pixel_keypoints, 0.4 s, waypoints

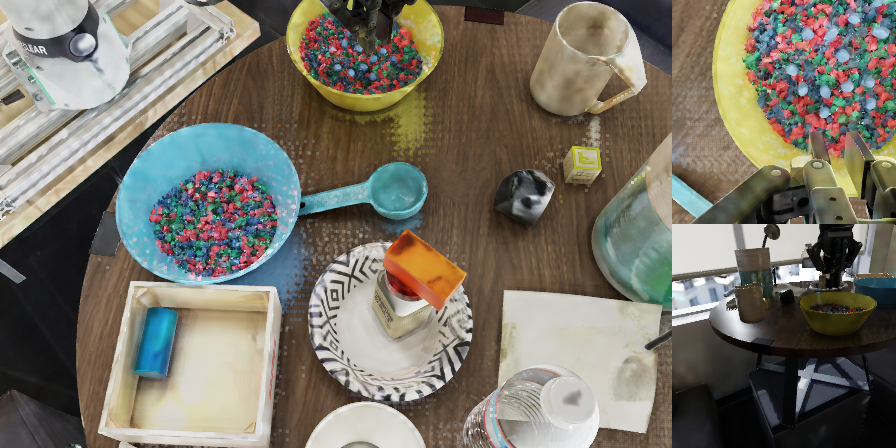R 40 -196 618, -1 46 89, 83 -49 26, 18. Camera 567, 0 -45 -89

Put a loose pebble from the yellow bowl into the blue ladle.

R543148597521285582552262581
